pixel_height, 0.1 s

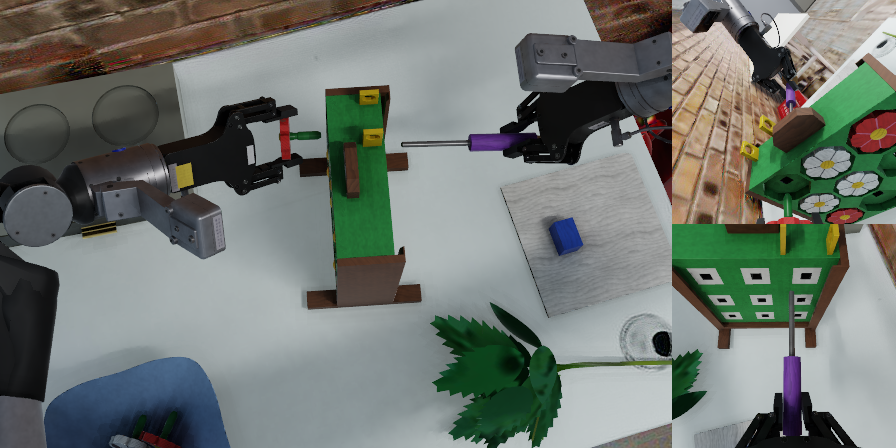R 187 808 339, -59 80 -3, -5 0 100, 17. L -53 806 341, 85 35 40, 4 71 -71, 45. Camera 980, 0 96 29, 100 0 0

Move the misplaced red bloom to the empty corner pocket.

R513128181501499501483 L285137174500500500489
